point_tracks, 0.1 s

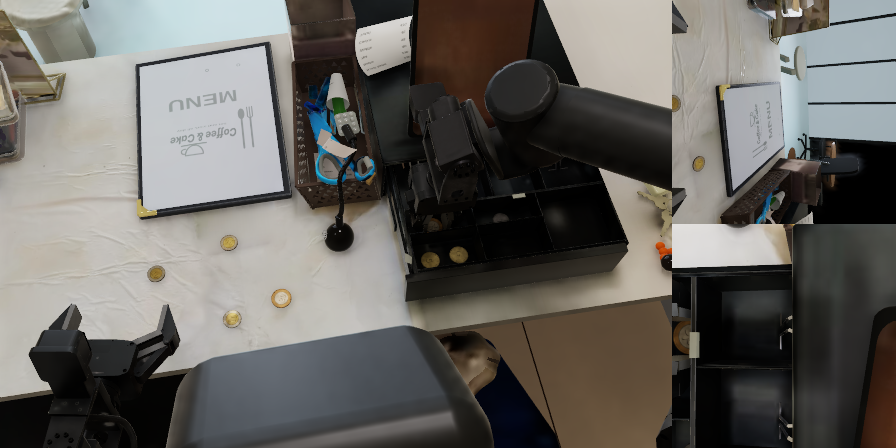R 142 -2 952, 2 48 88, 99 -14 5, 28. L -261 96 818, 2 -71 70, 100 0 -3, 107. Camera 891, -2 -48 -88
0: (444.4, 177.7, 0.847)
1: (417.9, 225.3, 0.951)
2: (450.6, 220.6, 0.953)
10: (98.9, 387.7, 0.734)
11: (175.8, 301.7, 0.816)
12: (74.6, 301.6, 0.820)

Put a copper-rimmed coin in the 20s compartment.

0: (444.3, 177.5, 0.847)
1: (414.3, 225.8, 0.951)
2: (454.2, 220.0, 0.954)
